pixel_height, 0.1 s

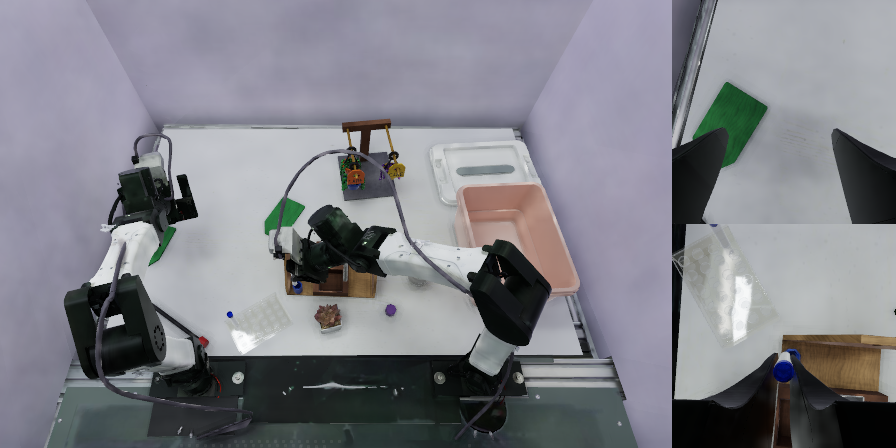R -91 833 372, -79 61 0, -3 -4 100, 11. L -402 825 539, -21 64 74, 96 0 27, 92. Camera 948, 0 86 52, 100 0 0

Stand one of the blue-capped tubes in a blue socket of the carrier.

R296275098500504500489 L169210123500500500500
